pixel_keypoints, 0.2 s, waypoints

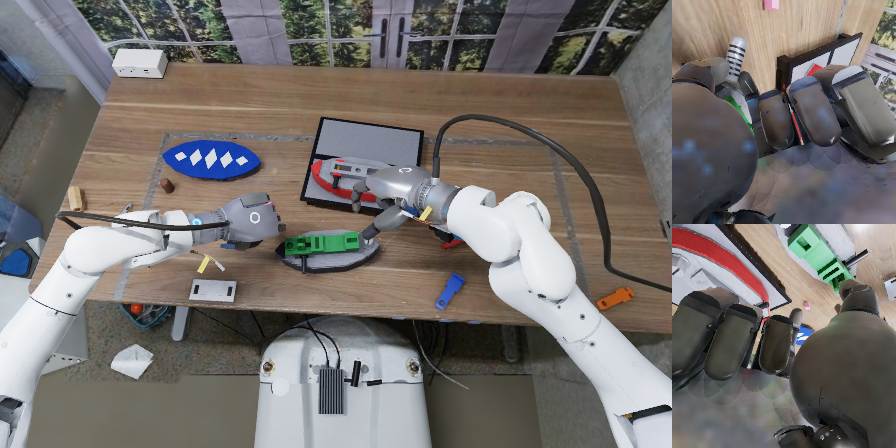R 52 -5 724, -26 54 80, 11 84 -53, 46, tips -72 -136 228, -71 -195 229, -31 -144 132, -12 -150 119, 3 -158 114. L -150 21 845, -10 4 99, 80 -59 10, 11, tips -62 154 218, -62 174 219, -29 146 128, -12 151 120, 5 160 111. Camera 855, -2 -42 -91

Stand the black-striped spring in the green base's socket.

R585408453556457460563498461t500501500i500500500r500500500 L423498479439506480432517482r500500500
